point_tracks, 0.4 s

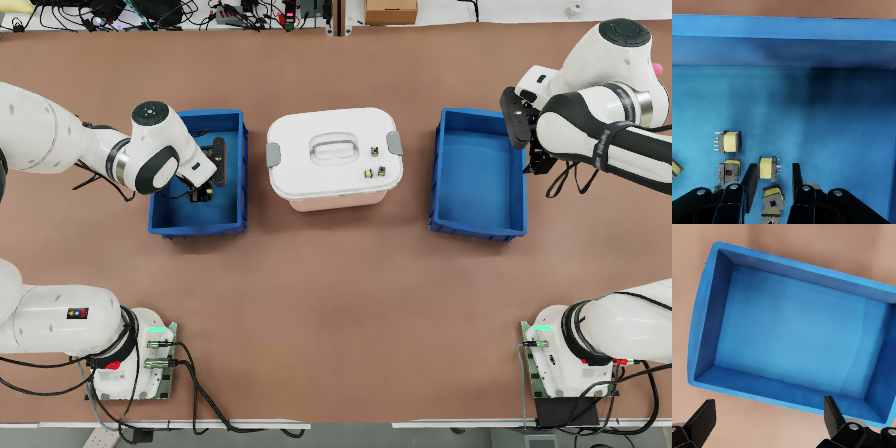R 418 -157 909, 1 34 94, -12 -93 34, 90. L -355 -88 1101, 1 36 93, 8 93 -36, 33. Camera 1040, -1 -35 -94
0: (546.4, 124.0, 0.796)
1: (527.4, 176.1, 0.890)
2: (514.3, 133.7, 0.927)
10: (191.4, 170.6, 0.990)
11: (206.2, 200.8, 1.092)
12: (206.8, 183.3, 1.111)

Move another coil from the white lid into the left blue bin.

0: (546.3, 124.1, 0.796)
1: (527.4, 176.2, 0.890)
2: (514.2, 133.8, 0.927)
10: (200.3, 147.9, 0.886)
11: (215.5, 185.1, 0.987)
12: (216.2, 162.1, 1.010)
